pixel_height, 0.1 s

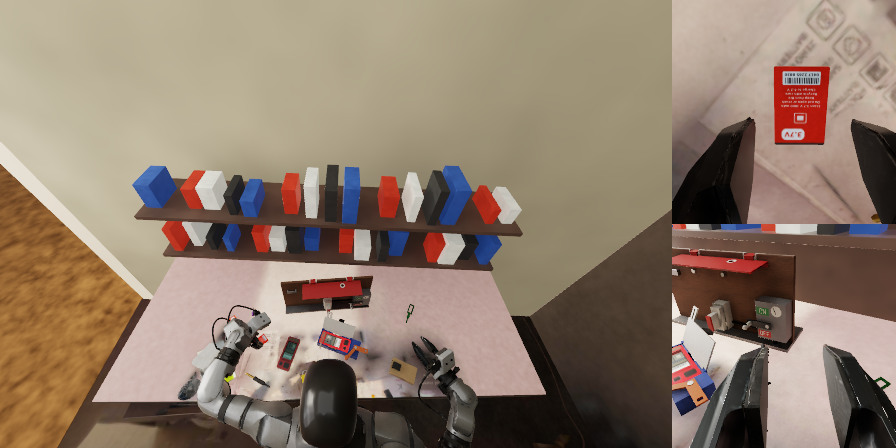R 290 838 293, -50 7 86, 87 1 50, 29. L -265 989 348, 18 97 16, 68 -1 -74, 53. Camera 1021, 2 72 70, 100 -3 0

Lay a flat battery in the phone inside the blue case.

R419342182500500500501 L258341026500500500499
